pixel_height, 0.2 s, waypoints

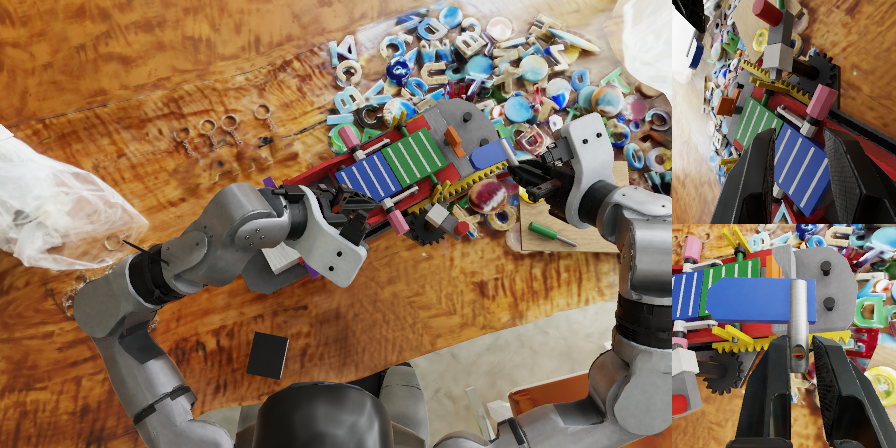R 220 678 226, -50 65 57, 86 26 44, 12. L 39 670 163, 75 64 17, -40 65 -65, 25. Camera 846, 0 97 23, 100 0 0

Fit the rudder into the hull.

R494163177500494504488 L369215181512501500499
